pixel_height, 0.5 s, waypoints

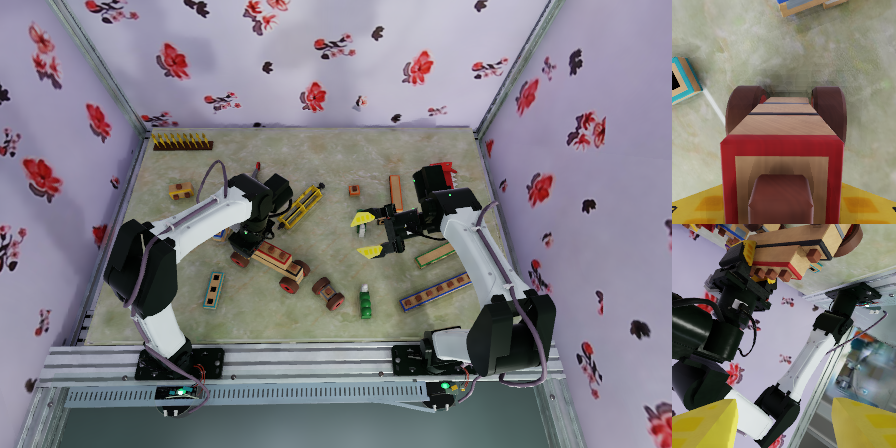R 65 676 343, -92 38 -7, 25 44 -86, 48. L -203 825 392, -25 97 4, 48 9 87, 31. Camera 912, 2 88 48, 100 -2 0

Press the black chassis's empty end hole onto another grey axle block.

R359236237 L249248079503500498469
